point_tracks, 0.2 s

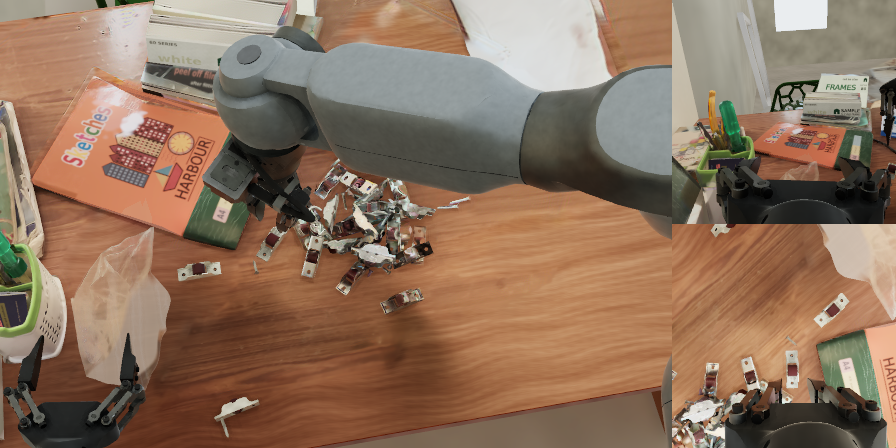R -79 -3 1031, -5 38 92, -85 -50 16, 30. L -263 122 889, -4 -76 64, 100 -2 5, 89. Camera 1006, 0 -41 -91
0: (269.0, 179.3, 0.921)
1: (288.9, 232.1, 1.027)
2: (254.1, 211.6, 1.035)
10: (66.8, 446.4, 0.812)
11: (137.8, 338.7, 0.892)
12: (32.1, 341.0, 0.887)

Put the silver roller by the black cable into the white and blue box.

0: (270.4, 186.3, 0.938)
1: (289.7, 238.2, 1.044)
2: (255.6, 218.0, 1.052)
